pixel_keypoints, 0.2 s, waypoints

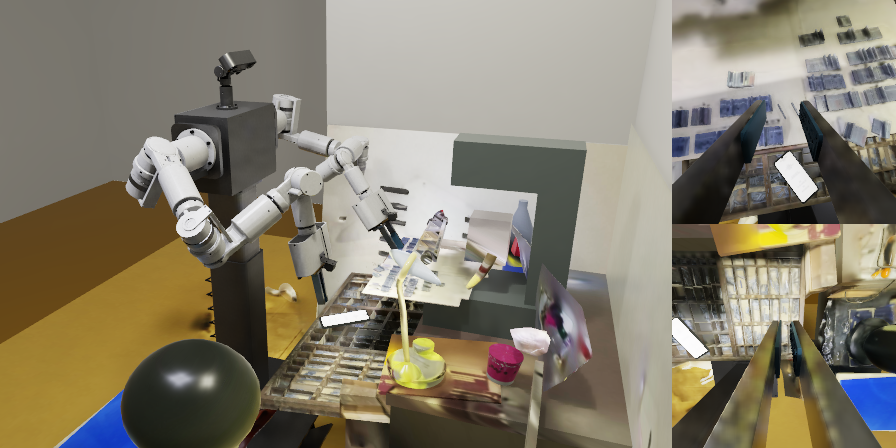R -35 190 1519, 19 94 26, -35 32 -88, 8. L 190 69 1837, 52 85 2, -46 30 -83, 33. Camera 742, 0 -94 -34

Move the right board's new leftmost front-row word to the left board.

R477544501488607499485612503 L528497476536555467551547466
